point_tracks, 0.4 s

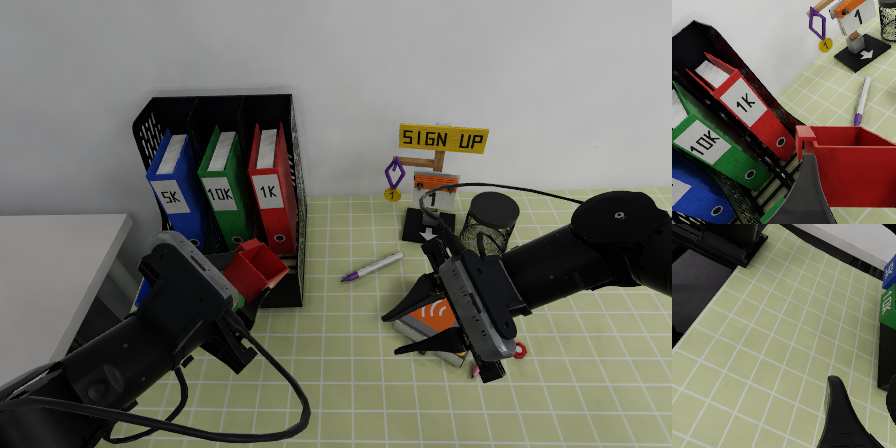R 70 116 410, -78 47 40, -32 -86 40, 30. L -107 62 431, 42 -31 85, 72 69 -9, 50. Camera 591, -5 -67 -74
0: (507.8, 285.6, 0.362)
1: (410.0, 353.9, 0.400)
2: (392.4, 309.1, 0.420)
10: (155.7, 339.2, 0.329)
11: (263.6, 300.4, 0.428)
12: (221.3, 257.4, 0.434)

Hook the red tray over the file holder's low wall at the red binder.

0: (486.7, 292.5, 0.369)
1: (389.2, 354.0, 0.406)
2: (376.6, 321.3, 0.420)
10: (192.2, 355.4, 0.370)
11: (303.6, 332.8, 0.438)
12: (281.9, 287.6, 0.452)
